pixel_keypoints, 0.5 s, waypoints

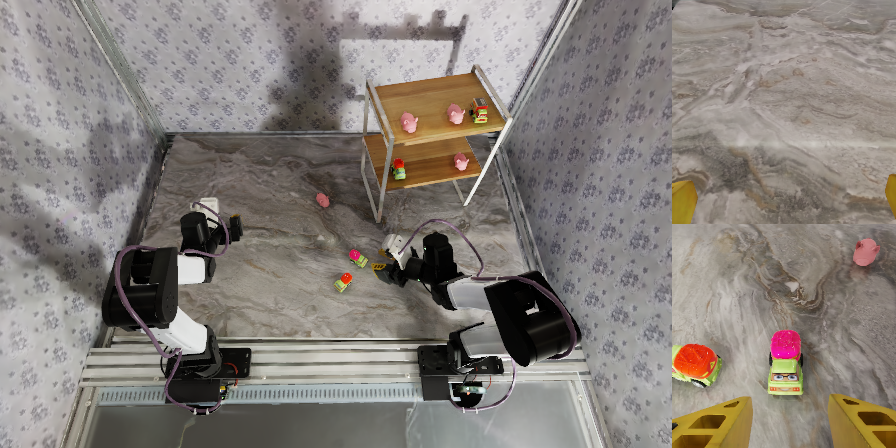R 115 96 980, -77 -15 62, 50 -75 44, 38. L -335 -14 1041, -6 -51 86, 100 -5 4, 93. Camera 959, 0 -51 -86

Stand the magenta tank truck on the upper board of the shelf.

R570568527525568524538537529 L372527500
